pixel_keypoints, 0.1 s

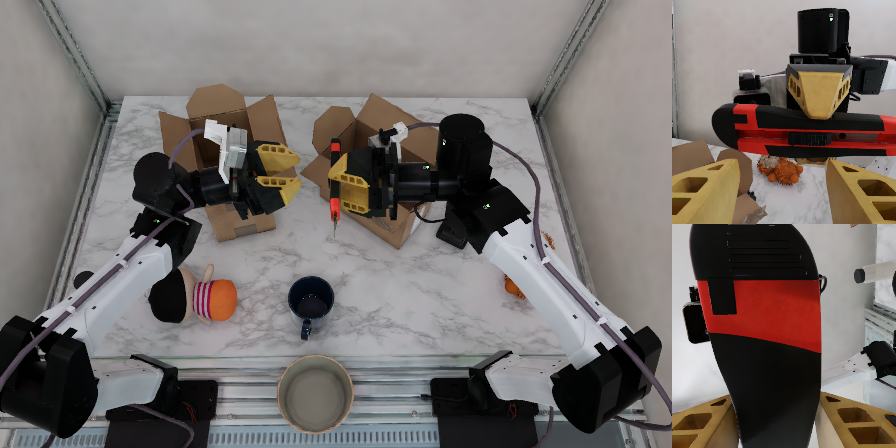R 2 -59 704, -100 1 9, 8 61 79, 35. L -64 -78 712, 98 -17 -7, 9 79 -61, 43. Camera 973, 3 -49 -87

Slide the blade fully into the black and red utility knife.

R583435497501429517502443478 L386446506462459499463409502
